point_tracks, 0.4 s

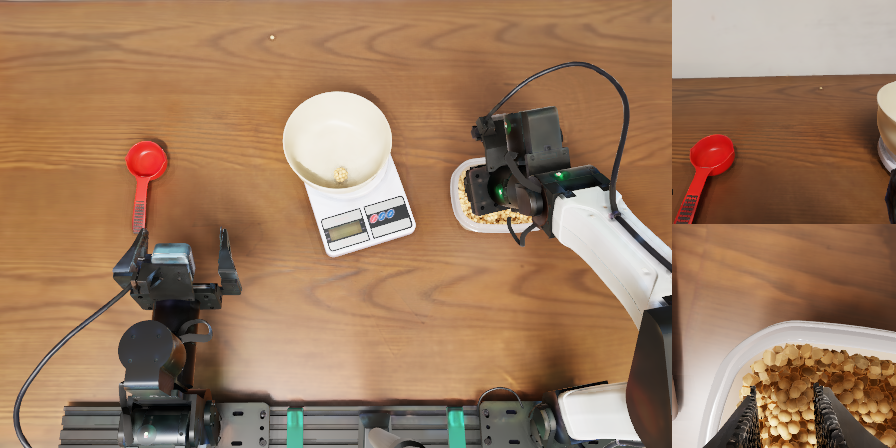R 220 -64 864, -18 -12 98, 96 -22 15, 28. L -202 19 745, -2 -90 44, 100 -1 3, 97. Camera 883, -1 -31 -95
0: (517.2, 186.3, 0.747)
1: (464.4, 185.7, 0.861)
2: (492.9, 179.2, 0.868)
10: (174.8, 326.9, 0.692)
11: (228.7, 238.1, 0.747)
12: (139.8, 238.9, 0.743)

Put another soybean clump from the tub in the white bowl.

0: (513.1, 186.6, 0.765)
1: (462.4, 188.0, 0.879)
2: (489.8, 181.8, 0.886)
10: (174.8, 326.9, 0.692)
11: (228.7, 238.1, 0.746)
12: (139.8, 238.9, 0.743)
